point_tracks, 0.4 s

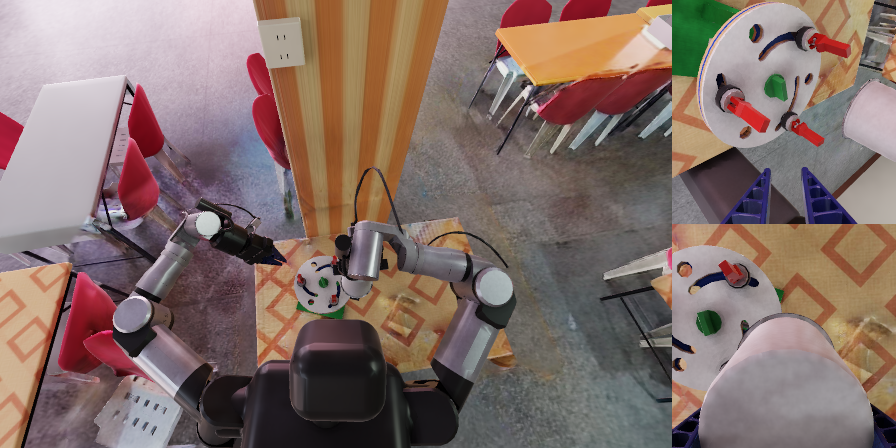R 68 141 921, -2 24 97, 99 -11 4, 88. L -176 122 984, 69 39 61, 72 -48 -51, 22. Camera 1314, -2 -48 -88
0: (362.1, 266.3, 0.804)
1: (340.6, 272.4, 0.918)
2: (375.7, 268.4, 0.923)
10: (250.1, 249.0, 0.911)
11: (286.0, 259.0, 0.973)
12: (277.9, 264.3, 0.994)

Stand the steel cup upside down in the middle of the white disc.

0: (354.0, 262.9, 0.798)
1: (339.1, 269.6, 0.911)
2: (360.8, 265.2, 0.917)
10: (250.0, 249.0, 0.911)
11: (286.0, 259.0, 0.973)
12: (277.8, 264.3, 0.995)
